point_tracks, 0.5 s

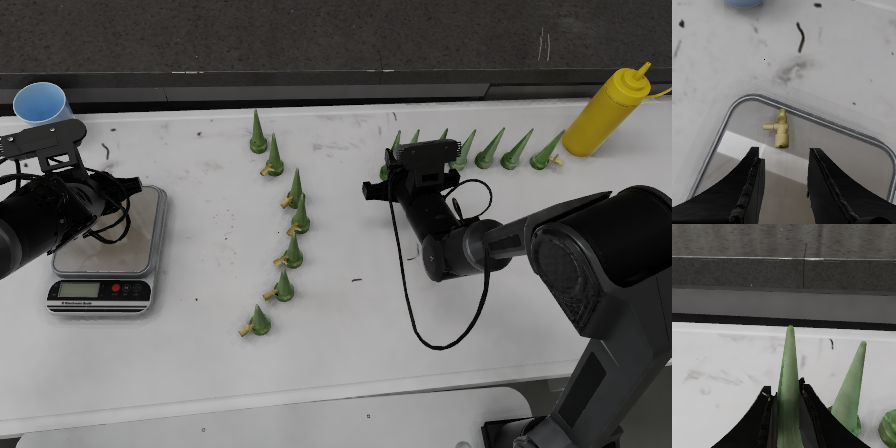R 93 -107 779, -25 -67 70, 97 -16 20, 13. L -341 -41 697, -27 -11 96, 93 -28 23, 25. Camera 718, 9 -44 -89
0: (424.6, 205.3, 0.695)
1: (385.7, 157.4, 0.776)
2: (405.4, 154.6, 0.782)
10: (72.8, 200.8, 0.583)
11: (109.4, 190.7, 0.702)
12: (76.0, 199.4, 0.692)

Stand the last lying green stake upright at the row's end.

0: (414.1, 194.3, 0.722)
1: (381.5, 142.3, 0.794)
2: (393.3, 140.4, 0.798)
10: (72.8, 200.8, 0.583)
11: (109.2, 190.7, 0.702)
12: (76.3, 199.3, 0.692)
